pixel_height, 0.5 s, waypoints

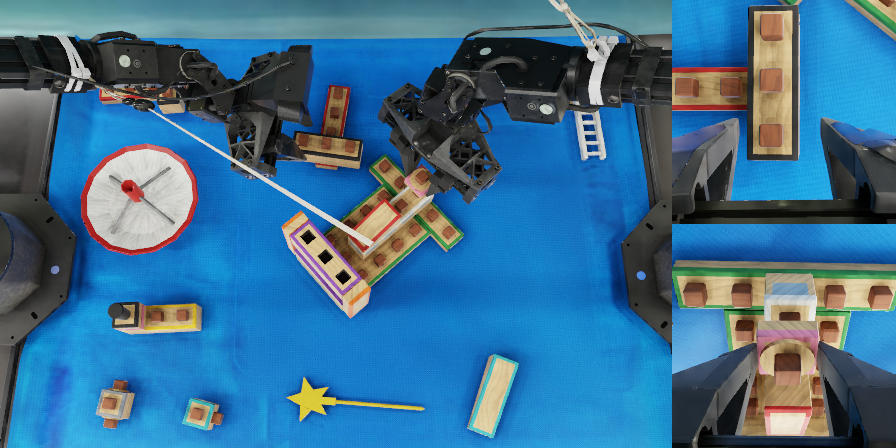R 95 702 281, -11 99 -13, 67 -2 -74, 30. L -57 718 344, 59 80 -4, -14 6 -99, 44. Camera 791, -2 95 30, 100 2 0

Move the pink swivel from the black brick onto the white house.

R422177089501500499470 L303134080500498498501
